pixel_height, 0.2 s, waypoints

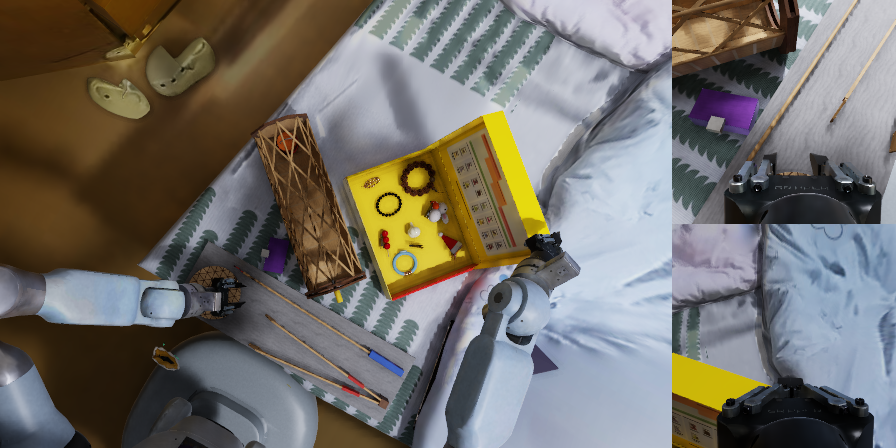R 462 1118 38, 53 73 43, 64 0 -77, 0. L -237 1388 -108, 42 91 -1, -2 0 -100, 39. Camera 1460, 0 100 5, 100 0 0

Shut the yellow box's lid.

R560230298500500500501 L243294072500500500502
